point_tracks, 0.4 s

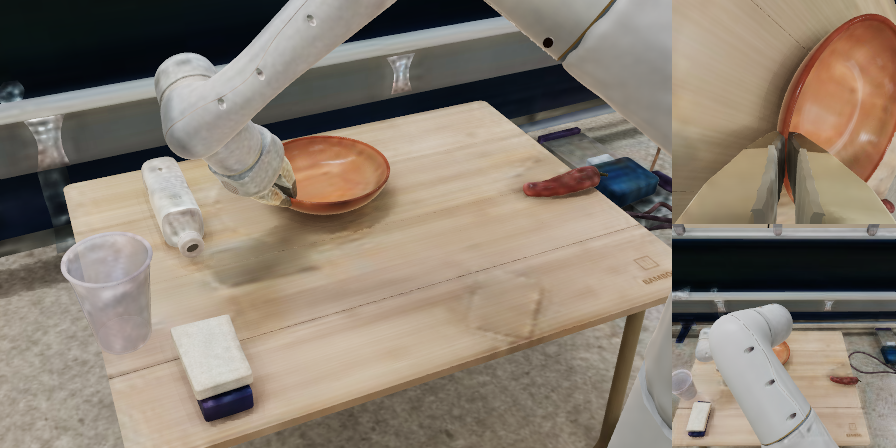R -75 -37 1130, 34 40 85, 49 -85 21, 10. Camera 665, 0 -82 -58
0: (251.3, 161.7, 1.028)
1: (280.9, 207.9, 1.127)
2: (291.0, 190.9, 1.133)

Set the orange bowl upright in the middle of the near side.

0: (252.0, 162.0, 1.029)
1: (283.3, 205.5, 1.129)
2: (289.9, 194.3, 1.133)
